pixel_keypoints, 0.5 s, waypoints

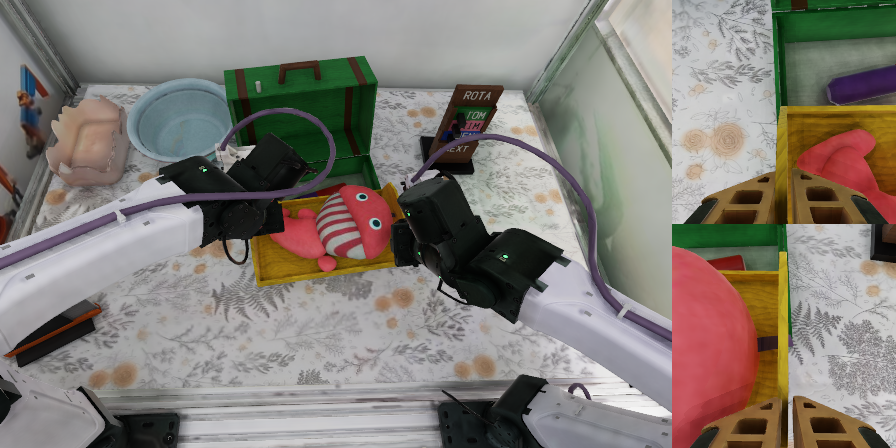R 116 9 624, -15 -21 97, 98 -13 13, 5. L -141 -17 636, -15 -3 99, 98 -13 15, 5. Camera 702, 6 -48 -88

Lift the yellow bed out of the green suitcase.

R636672383594603404608602402 L409601369423564393410568395
